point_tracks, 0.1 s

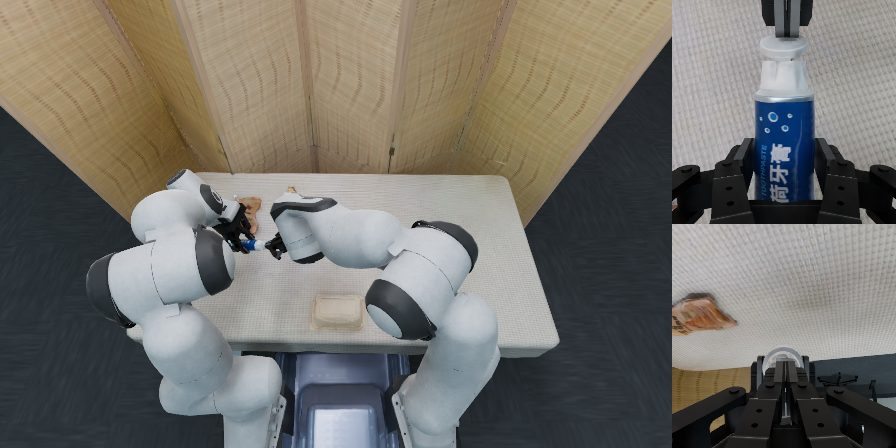R -214 68 1115, -72 20 66, -27 80 -54, 1. L -299 68 1161, 42 60 68, -28 80 -53, 40. Camera 1147, -2 -56 -83
0: (293.9, 238.6, 1.036)
1: (271.5, 242.3, 1.121)
2: (269.1, 247.7, 1.110)
10: (225.0, 222.7, 1.080)
11: (244.0, 251.5, 1.145)
12: (251.3, 236.8, 1.177)

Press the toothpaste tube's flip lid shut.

0: (294.6, 239.1, 1.042)
1: (272.1, 242.7, 1.126)
2: (269.8, 247.9, 1.116)
10: (225.0, 222.7, 1.080)
11: (246.5, 246.5, 1.156)
12: (249.0, 241.6, 1.167)
